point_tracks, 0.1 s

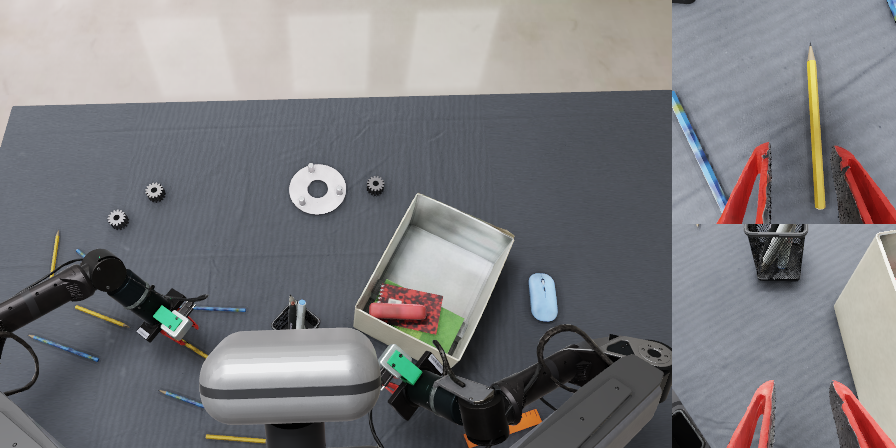R 100 272 1010, -50 -4 87, 62 -72 32, 30. L -310 224 1163, 48 62 63, -57 76 -32, 30. Camera 1208, 0 -43 -90
0: (435.8, 396.4, 0.907)
1: (383.8, 387.3, 1.002)
2: (400.3, 364.8, 1.019)
10: (145.8, 301.8, 1.088)
11: (177.9, 342.7, 1.155)
12: (193.6, 322.9, 1.171)

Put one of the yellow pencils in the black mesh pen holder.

0: (435.8, 396.3, 0.907)
1: (383.8, 387.3, 1.002)
2: (400.3, 364.8, 1.019)
10: (136.6, 305.9, 1.096)
11: (170.4, 346.9, 1.160)
12: (185.3, 325.9, 1.179)
